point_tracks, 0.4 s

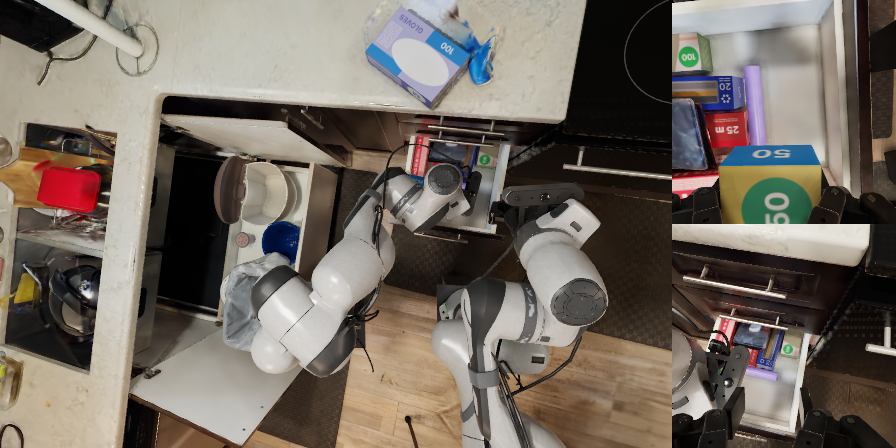R 401 -55 770, 20 -48 86, 97 -3 -25, 49. L 331 -102 1090, 27 -1 96, -23 97 7, 64. Camera 1775, -24 1 -97
0: (530.6, 224.8, 0.667)
1: (498.7, 199.8, 0.778)
2: (532.8, 198.5, 0.761)
10: (441.4, 188.4, 0.974)
11: (437.2, 204.9, 1.093)
12: (444.0, 178.9, 1.087)

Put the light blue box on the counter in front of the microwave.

0: (530.6, 224.8, 0.667)
1: (498.7, 199.8, 0.778)
2: (532.9, 198.5, 0.761)
10: (424.7, 188.2, 0.927)
11: (423.2, 200.1, 1.044)
12: (427.6, 185.9, 1.042)
